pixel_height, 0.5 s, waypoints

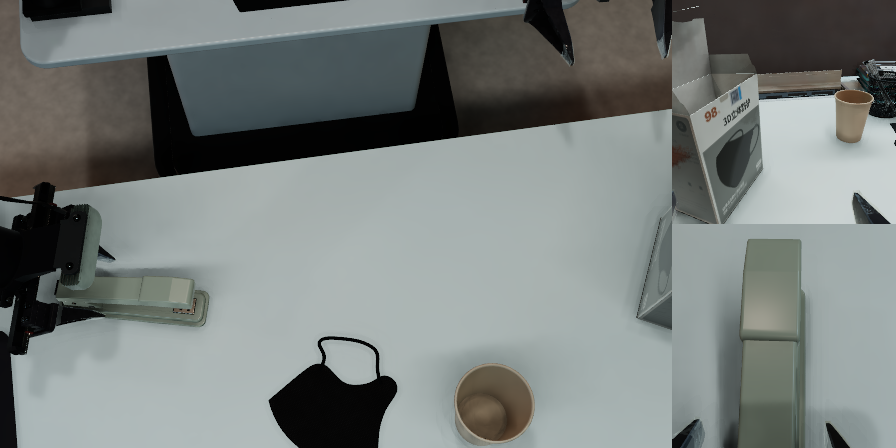R -243 934 297, 71 71 -3, -6 2 -100, 57. L 275 811 499, 7 2 -100, -100 3 -7, 88. Camera 981, 0 93 36, 100 0 0

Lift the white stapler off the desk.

R105290036500501501443 L617050170
